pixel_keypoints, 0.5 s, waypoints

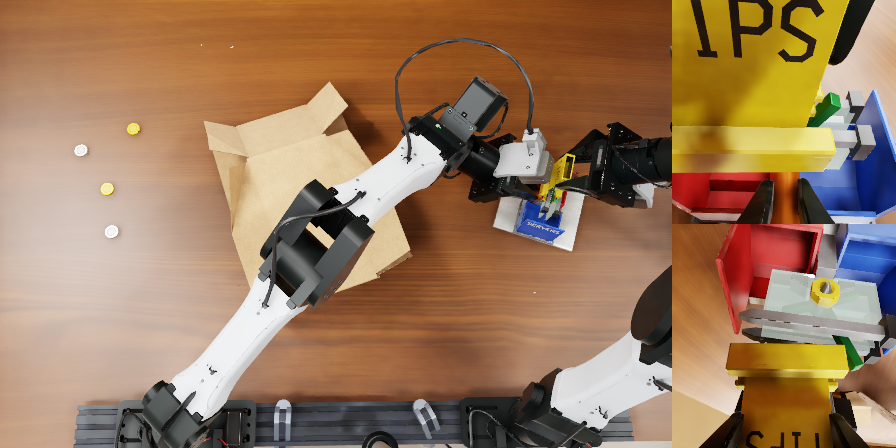R 339 -75 832, -52 5 85, -24 95 -20, 40. L 308 -52 899, 84 41 36, -31 90 -29, 13. Camera 896, 0 -30 -95

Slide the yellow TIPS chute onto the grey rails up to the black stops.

R808427506729436501727453509 L635397501689456504693440499
